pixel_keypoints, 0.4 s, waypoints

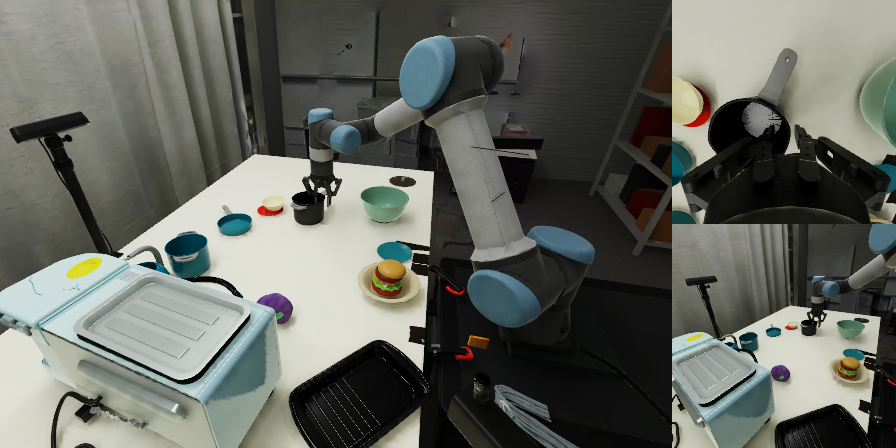R -46 -79 1174, 0 86 51, 99 8 -12, 32. Camera 608, 0 -86 -51

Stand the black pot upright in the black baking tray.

R486420502484468500490468503
